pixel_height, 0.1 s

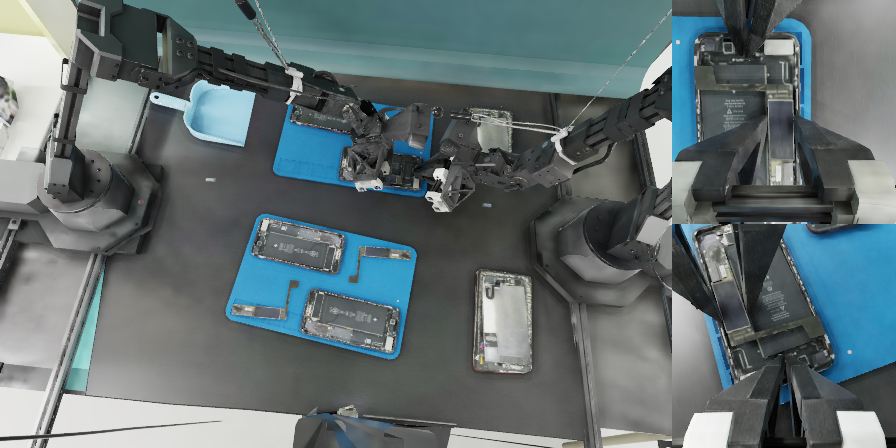R 181 757 436, -66 65 37, 49 0 87, 0. L 112 754 426, 43 90 -12, -16 -6 -99, 19. Camera 778, 2 92 39, 100 -2 0

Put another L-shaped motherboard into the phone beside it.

R422173017499500498500 L387174029500500499486
